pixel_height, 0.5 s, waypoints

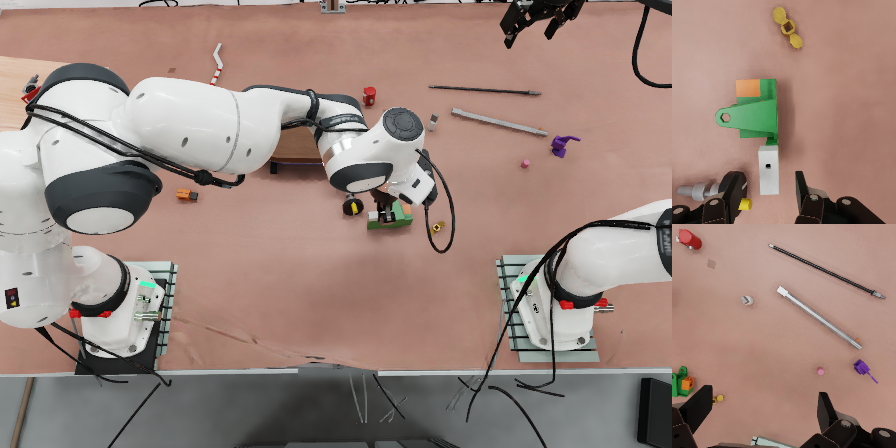R 396 644 666, 1 100 -1, 97 0 26, 88. L 107 907 402, 0 100 0, 12 0 -99, 49. Camera 1027, 0 93 37, 100 0 0

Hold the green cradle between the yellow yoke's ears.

R527042383500500500501 L379211106500500500500
